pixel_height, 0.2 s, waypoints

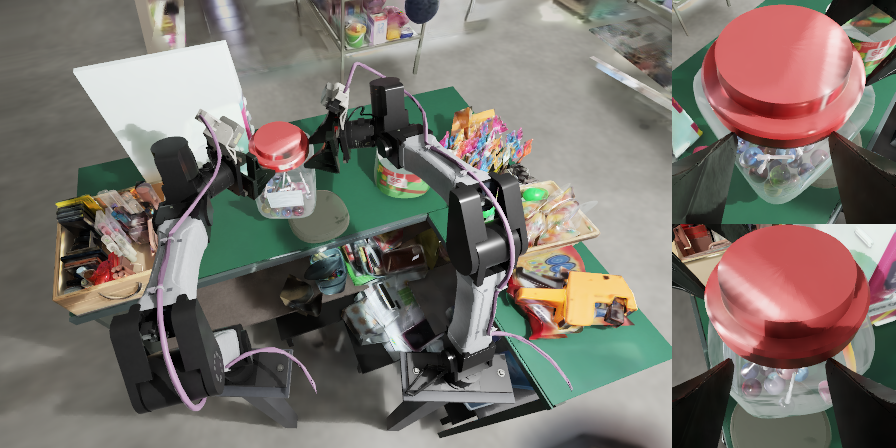R -60 585 574, -98 18 7, 7 0 100, 69. L -169 582 532, 58 18 79, 81 -1 -59, 69. Camera 834, -1 84 55, 100 1 0

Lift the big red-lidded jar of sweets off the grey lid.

R290152262501487502499 L248171255503502499499
